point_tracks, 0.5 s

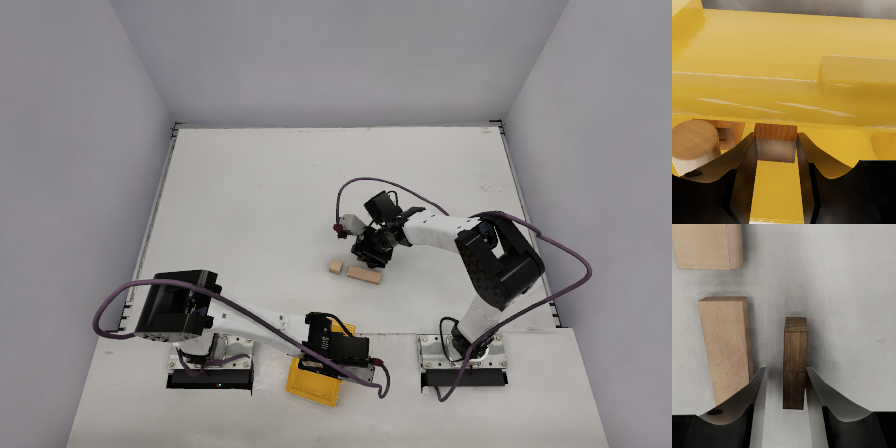R 101 100 1020, -43 37 82, 27 -82 51, 29. L -55 310 884, 7 43 90, -27 88 -40, 31. Camera 964, -1 -48 -88
0: (397.3, 246.4, 0.921)
1: (370.8, 268.3, 1.007)
2: (374.7, 252.7, 1.032)
10: (306.0, 346.8, 0.776)
11: (309.8, 364.3, 0.874)
12: (316.0, 342.8, 0.894)

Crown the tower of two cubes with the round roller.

0: (404.4, 242.1, 0.866)
1: (375.8, 267.5, 0.950)
2: (378.4, 247.5, 0.978)
10: (297.7, 334.0, 0.696)
11: (305.2, 351.3, 0.797)
12: (310.4, 334.0, 0.811)
